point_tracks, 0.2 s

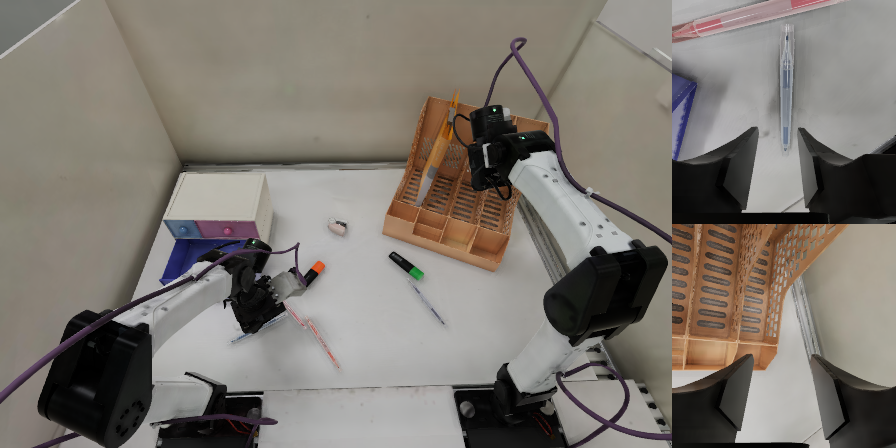R 381 -99 760, 52 -8 85, 84 -11 -52, 54. L -194 227 784, 15 54 83, 49 69 -53, 40. Camera 795, 0 -62 -78
0: (497.6, 179.1, 0.658)
1: (485.6, 183.5, 0.779)
2: (521.5, 177.7, 0.740)
10: (232.9, 303.0, 0.684)
11: (258.0, 331.4, 0.768)
12: (249.0, 309.9, 0.800)

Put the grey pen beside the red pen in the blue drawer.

0: (497.5, 179.0, 0.658)
1: (485.4, 183.5, 0.779)
2: (521.7, 177.6, 0.740)
10: (236.5, 310.3, 0.702)
11: (260.8, 337.2, 0.786)
12: (251.5, 316.3, 0.817)
